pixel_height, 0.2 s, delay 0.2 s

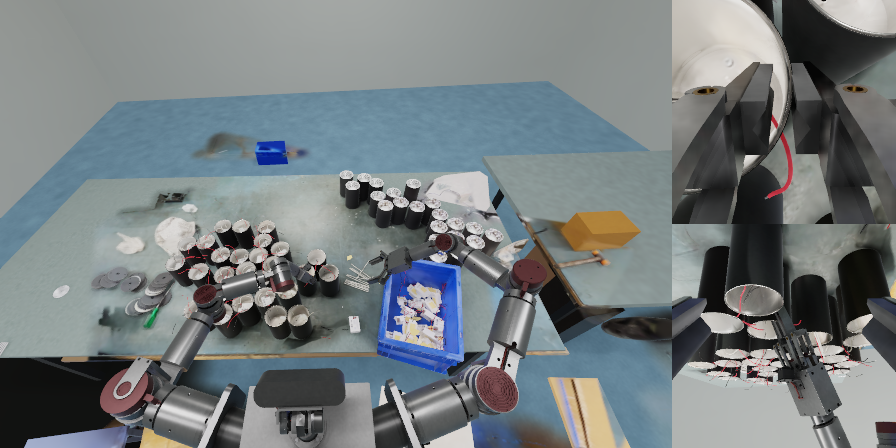R 123 1001 605, -68 72 10, -17 -2 -99, 81. L -131 1143 659, 26 90 34, 80 0 -61, 9. Camera 1282, -1 75 66, 100 2 0

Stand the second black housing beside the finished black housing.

R369273281500500500502 L312278153500500500491
